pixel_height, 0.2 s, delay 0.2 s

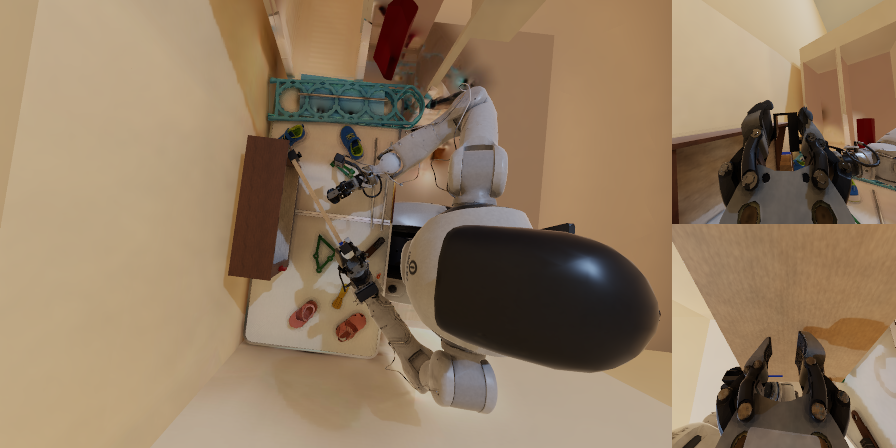R -24 969 140, -89 0 -45, 0 100 1, 33. L 32 804 -46, -33 -71 62, 85 6 52, 32. Camera 1189, 0 100 4, 100 0 0

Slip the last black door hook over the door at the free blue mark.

R330197219500500500499 L347250383500500500480
